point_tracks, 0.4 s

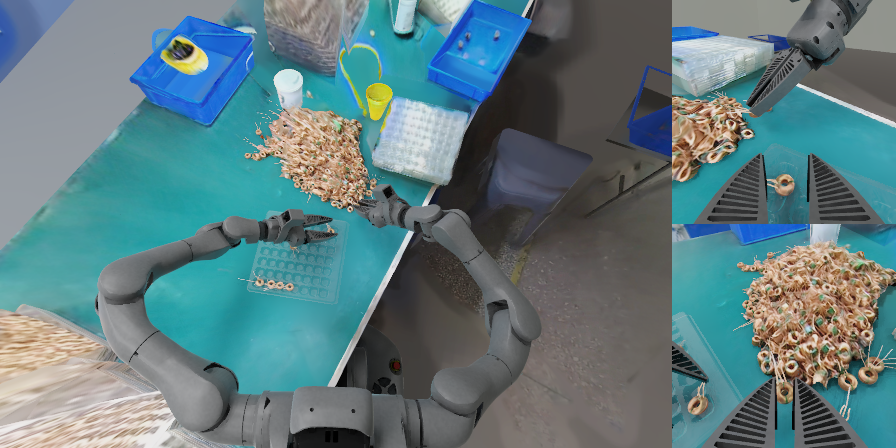R 77 -63 1232, -53 -17 83, 75 -55 36, 18. L -18 13 1205, 82 -3 57, 31 86 -40, 48. Camera 1143, 1 -42 -91
0: (380.6, 210.6, 1.133)
1: (354.4, 208.6, 1.225)
2: (362.5, 202.7, 1.239)
10: (299.4, 229.1, 1.137)
11: (333.8, 236.6, 1.192)
12: (327.7, 219.1, 1.219)

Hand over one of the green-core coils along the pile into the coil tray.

0: (389.2, 211.9, 1.101)
1: (360.3, 207.6, 1.187)
2: (365.9, 205.8, 1.201)
10: (304.7, 226.3, 1.103)
11: (341.5, 230.1, 1.152)
12: (333.4, 212.2, 1.179)
